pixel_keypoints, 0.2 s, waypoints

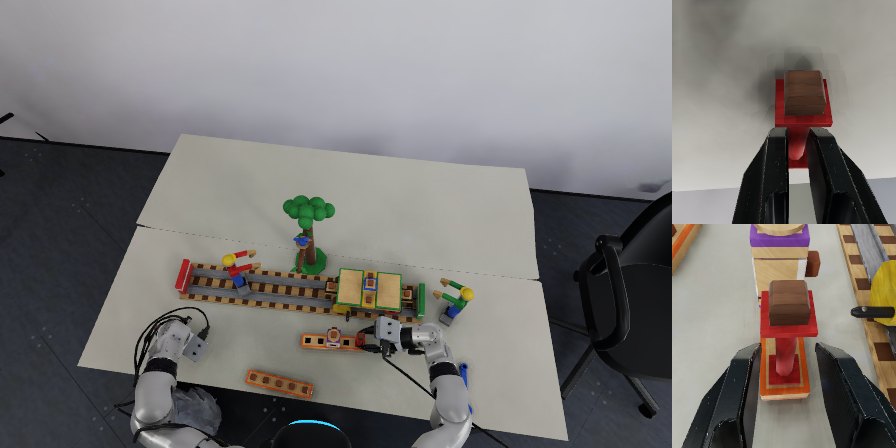R 65 281 1021, -88 16 44, 10 -86 50, 30. L -424 277 1054, -45 22 86, -46 77 -44, 9. Camera 1073, 1 -49 -87

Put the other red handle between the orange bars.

R578669495530686496530660492 L337666498329670500334660497
